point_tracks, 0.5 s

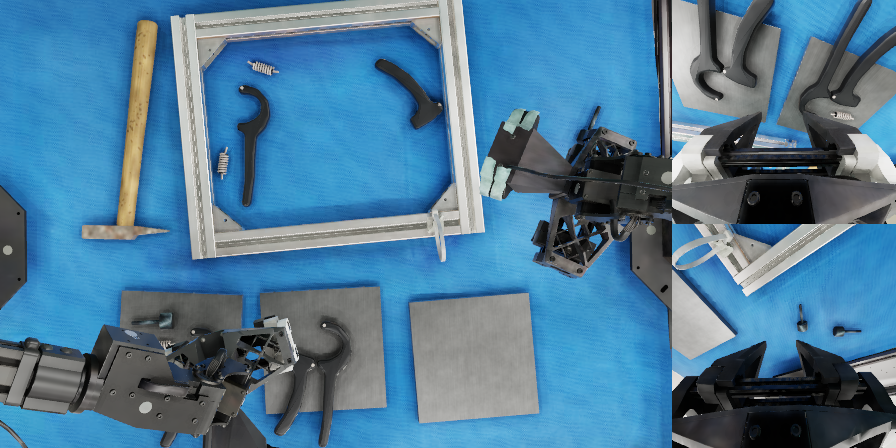R 256 -17 757, -1 7 100, 40 -91 7, 45. L -116 141 777, 2 -6 100, -96 29 4, 59. Camera 836, 1 -3 -100
0: (601.4, 197.7, 0.637)
1: (548.2, 235.2, 0.755)
2: (569.4, 183.9, 0.759)
10: (216.1, 372.5, 0.657)
11: (205.1, 352.9, 0.778)
12: (269.2, 334.0, 0.775)

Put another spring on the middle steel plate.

0: (609.6, 175.4, 0.674)
1: (564.1, 212.2, 0.793)
2: (577.3, 160.1, 0.795)
10: (206.0, 307.5, 0.650)
11: (196.7, 311.8, 0.770)
12: (251.7, 270.8, 0.770)
